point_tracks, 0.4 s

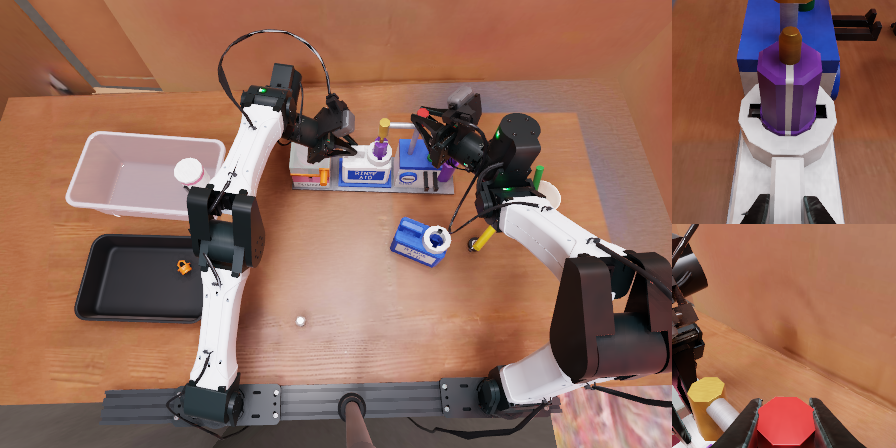R 158 -200 686, -67 -64 38, 73 -64 23, 20. L 34 -163 793, 86 21 46, -4 94 -35, 14. Camera 801, -1 -35 -94
0: (473.5, 152.6, 0.640)
1: (413.6, 122.5, 0.681)
2: (428.2, 110.2, 0.690)
10: (301.1, 129.8, 0.738)
11: (351.4, 154.9, 0.788)
12: (351.8, 141.3, 0.799)

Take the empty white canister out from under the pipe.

0: (474.9, 152.0, 0.634)
1: (415.5, 122.1, 0.680)
2: (428.3, 111.4, 0.687)
10: (301.2, 130.5, 0.741)
11: (351.4, 152.8, 0.793)
12: (351.7, 144.9, 0.800)
